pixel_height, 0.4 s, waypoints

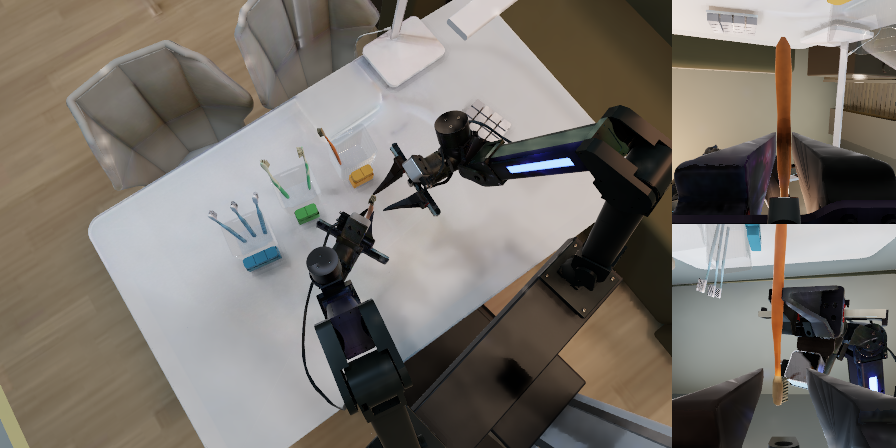R 97 748 212, -85 19 -49, 49 -4 -87, 36. L 72 816 197, 49 23 84, -87 3 50, 11. Camera 1032, 0 98 21, 100 0 0

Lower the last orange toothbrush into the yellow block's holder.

R373204279500501500464 L370214221503503501489
